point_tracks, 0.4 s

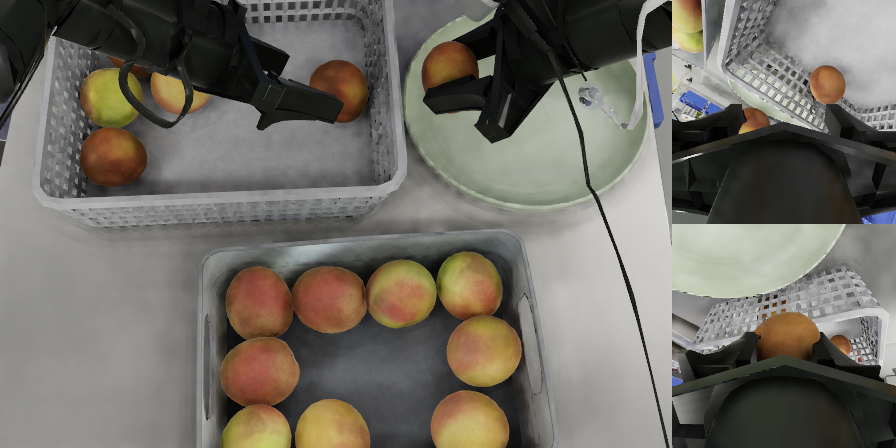R 94 -120 754, -65 13 75, -37 81 -46, 41. L -32 -114 754, 76 20 62, -46 -51 73, 83. Camera 726, -2 -47 -88
0: (579.6, 32.3, 0.664)
1: (465.2, 47.2, 0.768)
2: (441.6, 102.6, 0.740)
10: (165.9, 33.8, 0.679)
11: (269.6, 57.8, 0.791)
12: (325.5, 108.8, 0.716)

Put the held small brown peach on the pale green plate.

0: (583.3, 1.7, 0.682)
1: (492.6, 23.8, 0.796)
2: (462.2, 69.8, 0.773)
10: (181.4, 22.0, 0.694)
11: (279.3, 36.0, 0.807)
12: (327.5, 107.8, 0.741)
